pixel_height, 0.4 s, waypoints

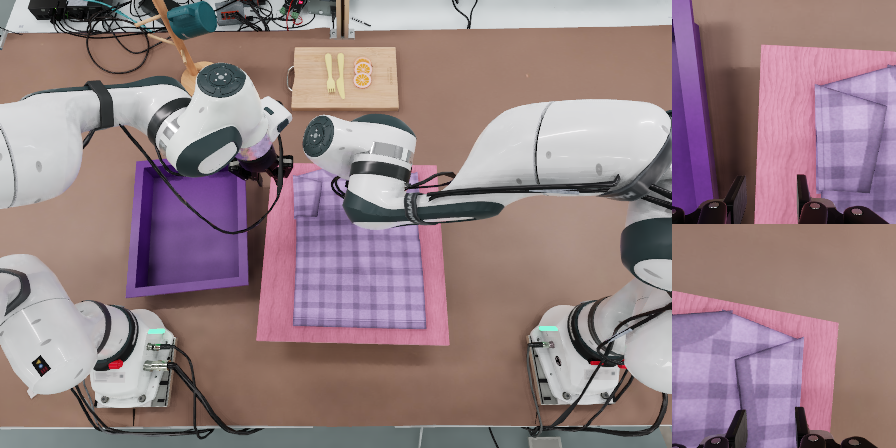R 129 855 425, 47 86 19, 86 -49 11, 35. L -163 823 415, 3 100 3, 100 -3 3, 36. Camera 1038, -1 94 35, 100 1 0

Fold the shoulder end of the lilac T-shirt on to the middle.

R410173194489462516501 L283174201505541499501
